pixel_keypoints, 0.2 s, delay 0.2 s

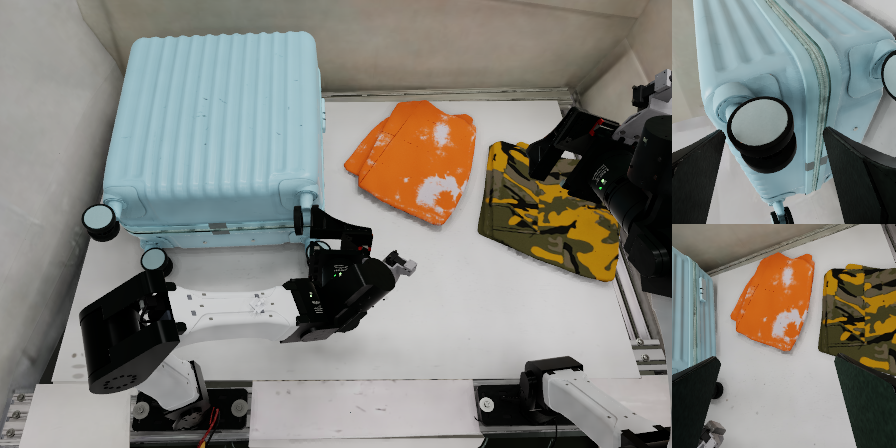R 319 -94 698, -3 -62 78, 95 23 22, 95. L -31 13 892, -2 -69 73, -7 73 68, 82. Camera 955, -1 -51 -86

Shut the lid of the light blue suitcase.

R766476500692383500761415500 L479606460477553466477489456
